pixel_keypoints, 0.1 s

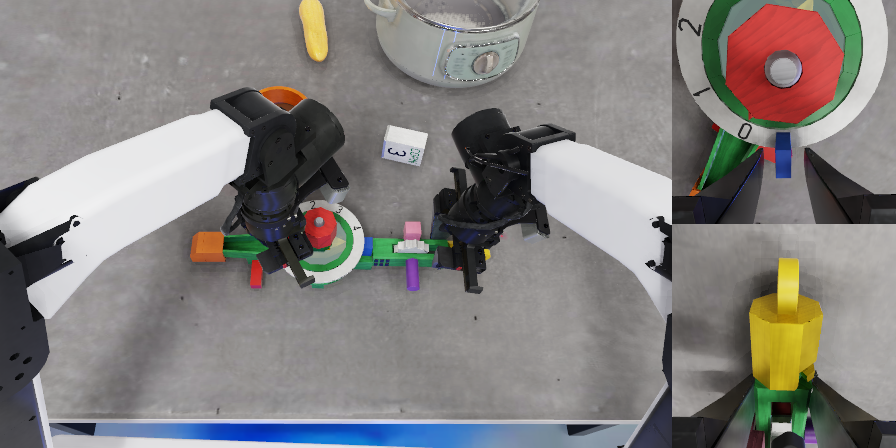R 135 38 750, -28 44 85, -2 88 -47, 30. L -75 35 691, -3 47 88, 47 79 -40, 25. Camera 706, 2 -46 -89

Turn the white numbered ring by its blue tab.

R644480500599532491600552510 L433474508448564509434525506
